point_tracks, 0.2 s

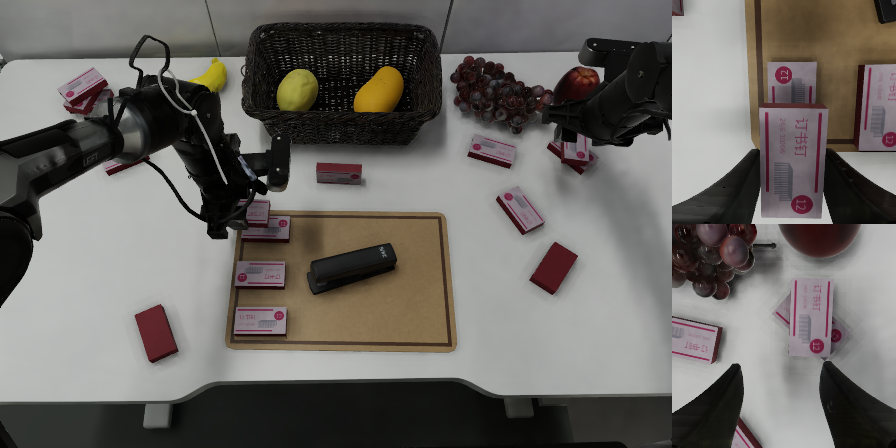R 341 -125 740, 3 13 99, 99 10 -4, 48. L -129 -19 718, 14 44 89, -3 90 -44, 36. Camera 699, -1 -45 -89
0: (621.7, 105.0, 0.621)
1: (553.8, 133.0, 0.742)
2: (603.2, 137.6, 0.739)
10: (211.4, 161.8, 0.612)
11: (239.6, 228.6, 0.706)
12: (243.9, 192.3, 0.730)

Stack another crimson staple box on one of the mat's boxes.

0: (638.2, 104.8, 0.628)
1: (571.3, 126.7, 0.750)
2: (620.5, 133.4, 0.744)
10: (212.6, 161.5, 0.612)
11: (241.2, 224.6, 0.708)
12: (244.9, 195.9, 0.728)
